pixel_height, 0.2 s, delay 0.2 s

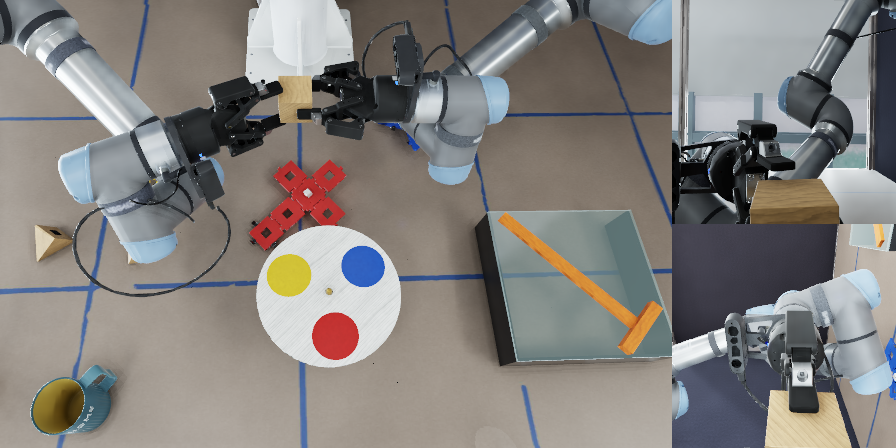R -63 550 456, 89 0 46, 0 100 0, 72. L -27 549 466, -100 0 -4, -4 0 100, 53. Camera 819, 4 91 41, 100 -5 0

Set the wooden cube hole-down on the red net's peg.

R287100270500500500500 L303100270500500500460
